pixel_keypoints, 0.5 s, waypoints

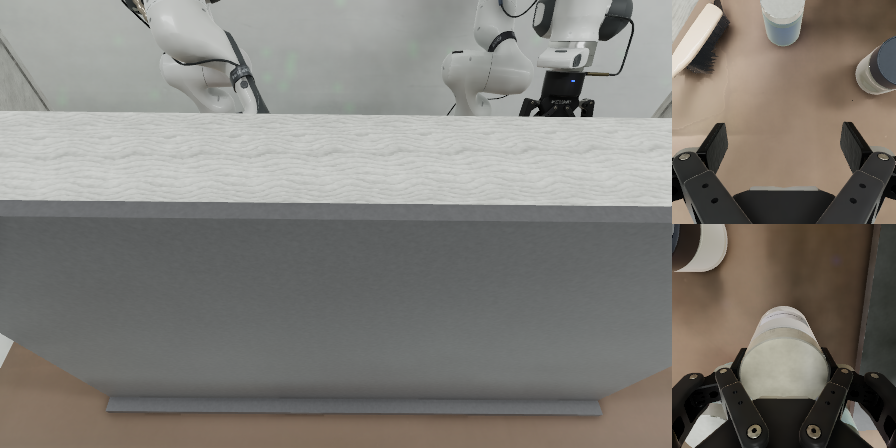R -207 83 905, -1 60 80, -8 80 -60, 77. L 477 -173 897, -1 91 43, -100 -1 0, 88. Camera 879, 1 -60 -80

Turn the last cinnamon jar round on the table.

R399508503412539489407570515 L723303500686386500734386500
